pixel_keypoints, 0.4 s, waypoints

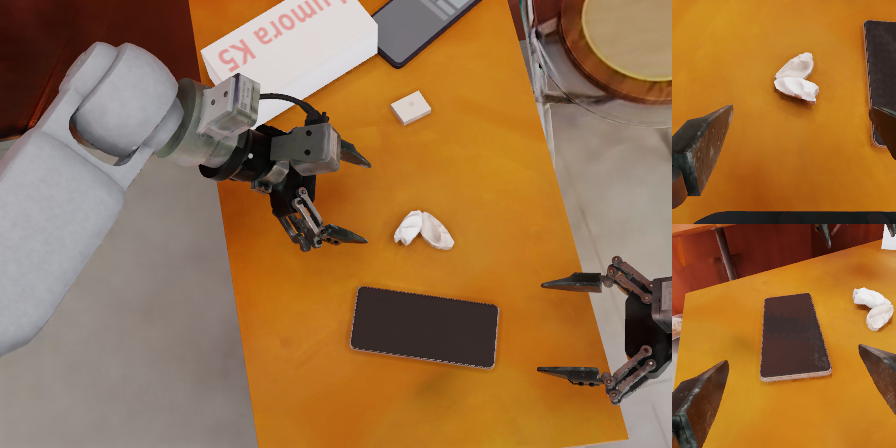R 213 106 874, -92 2 39, 13 -92 37, 87. L 31 -23 919, 74 28 61, -5 93 -36, 87. Camera 923, 0 -36 -93

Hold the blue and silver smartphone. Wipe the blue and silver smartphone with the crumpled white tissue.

done
